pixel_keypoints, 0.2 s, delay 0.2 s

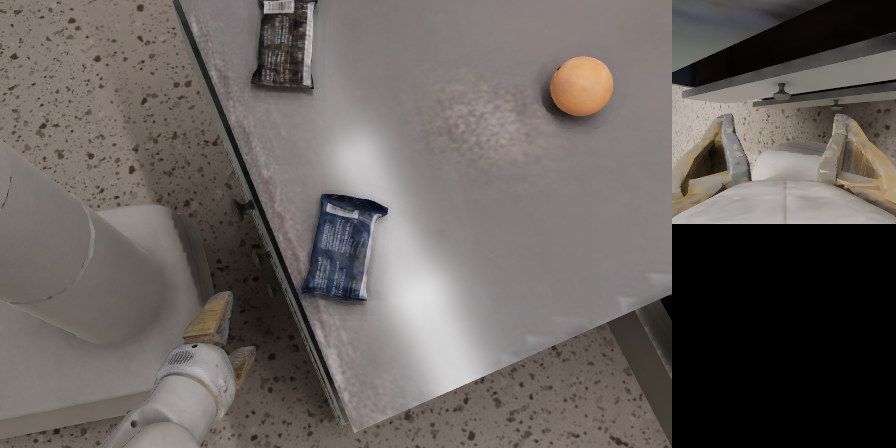R -134 134 900, 25 -45 86, 31 88 37, 77. Camera 625, 0 -30 -95

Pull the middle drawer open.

R370700560393580554416661551
